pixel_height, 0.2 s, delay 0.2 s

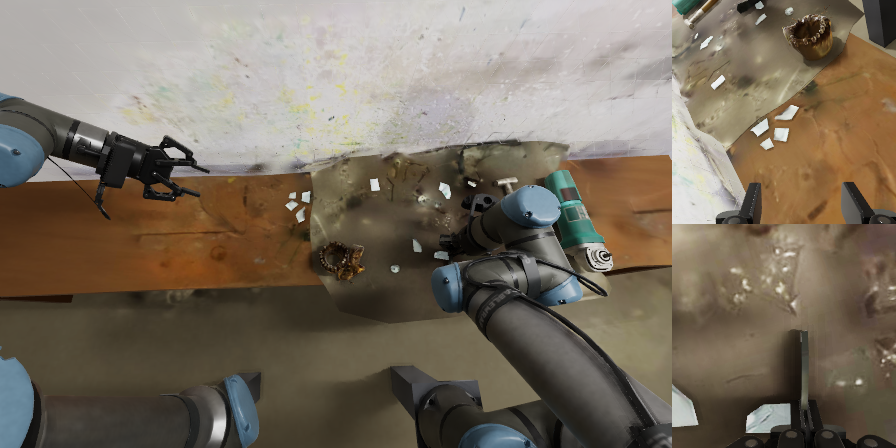R 325 712 166, 0 100 0, 98 0 -21, 5. L -308 555 293, 73 68 -3, -43 43 -79, 55. Camera 736, 1 95 33, 100 -1 0

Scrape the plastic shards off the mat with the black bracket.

R443249023500506500495 L201182181500500500501
